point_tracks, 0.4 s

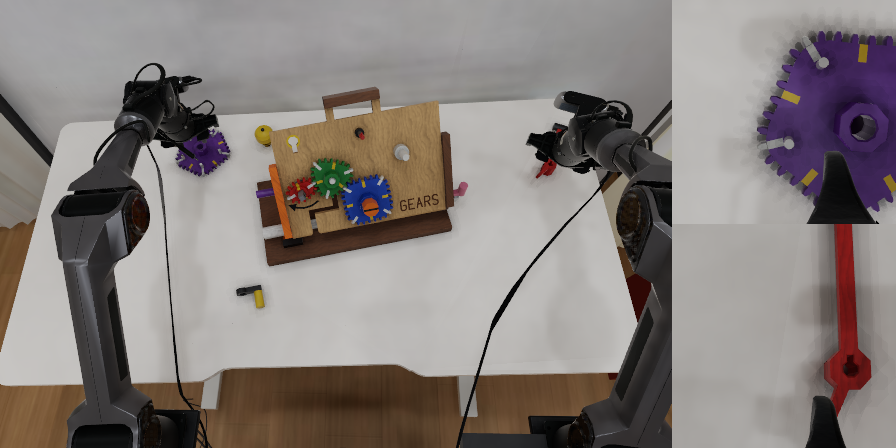R 435 -130 900, 22 3 98, 91 35 -21, 42. L -306 -181 975, -2 12 99, 97 -23 5, 43. Camera 873, -6 -41 -91
0: (576.5, 145.1, 0.783)
1: (542.5, 152.2, 0.907)
2: (574.8, 162.4, 0.894)
10: (172.7, 119.1, 0.856)
11: (206.1, 135.5, 0.977)
12: (176.7, 142.0, 0.974)

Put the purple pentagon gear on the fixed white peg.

0: (576.5, 145.1, 0.783)
1: (542.6, 152.3, 0.907)
2: (574.6, 162.4, 0.894)
10: (176.6, 122.3, 0.874)
11: (209.2, 137.9, 0.995)
12: (180.0, 144.4, 0.992)
